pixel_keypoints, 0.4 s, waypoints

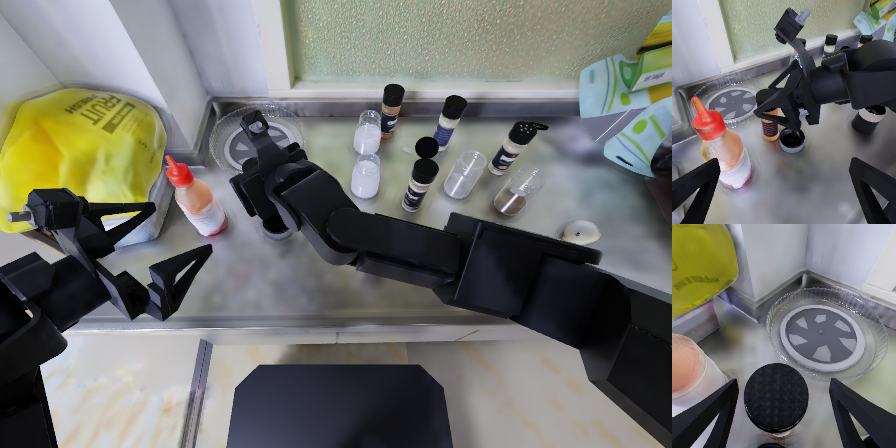R -128 -89 494, -58 -36 73, 76 -56 33, 71. L -196 9 360, 53 -49 69, 82 50 -27, 99. Base. Camera 488, 1 -50 -86

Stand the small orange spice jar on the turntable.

R457453502398444500447402503 L223608500
